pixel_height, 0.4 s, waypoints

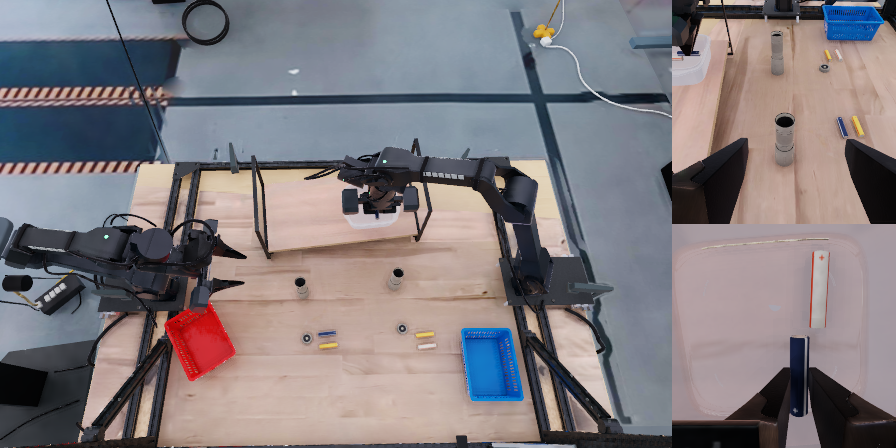R 100 924 493, 0 99 14, 100 0 4, 9. L -212 801 287, 89 46 2, 2 0 -100, 53. Camera 1005, -1 90 44, 100 1 0

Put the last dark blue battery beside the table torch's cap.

R383212154500472500491 L240270204500500500501
